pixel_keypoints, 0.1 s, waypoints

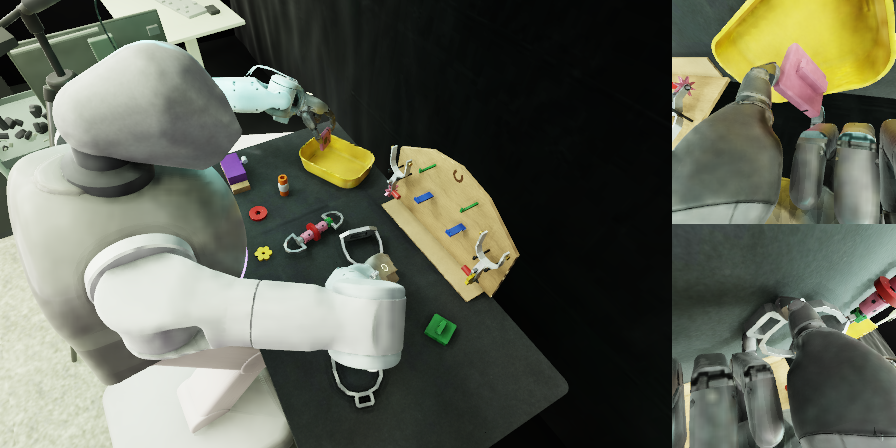R 95 131 1073, -10 25 96, -97 20 -15, 40, tips -52 -72 200, -50 -123 201, -27 -79 96, -7 -82 91, 12 -87 82. L -42 -295 1273, 18 69 70, 43 -69 58, 57, tips -56 63 197, -58 134 198, -26 79 97, -7 82 92, 11 86 82. Camera 926, 0 -63 -78

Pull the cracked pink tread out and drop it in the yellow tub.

R543560500537568497531571503t500500500i500500500 L477315505487361495482369515
